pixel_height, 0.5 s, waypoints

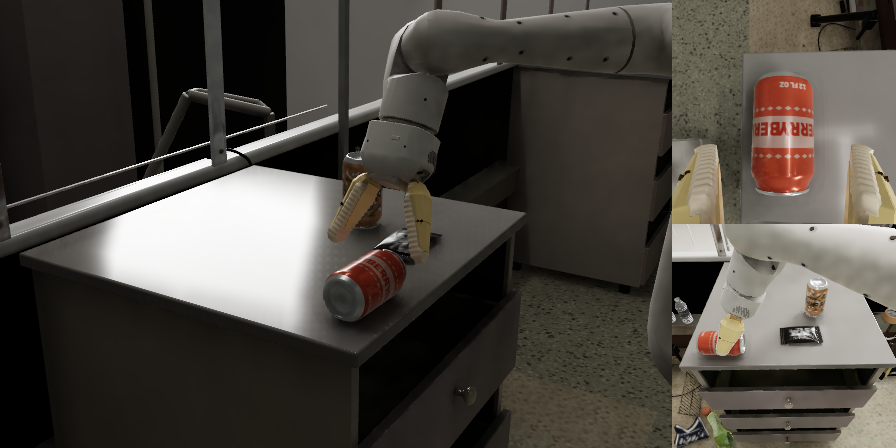R 50 371 954, -27 88 -40, -84 -1 55, 106. Camera 448, 0 34 94, 100 0 0

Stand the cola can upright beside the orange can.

R370283032500500499501
